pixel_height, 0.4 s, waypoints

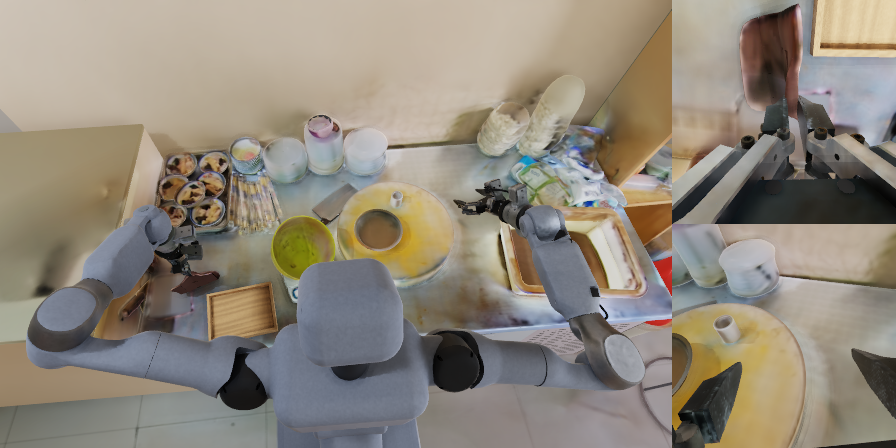R 409 1043 732, -39 58 71, 88 1 47, 88. L -486 1139 503, 1 100 -1, 23 -1 -97, 9. Camera 1273, -1 86 51, 100 1 0

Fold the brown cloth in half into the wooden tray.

L209268137501501500491
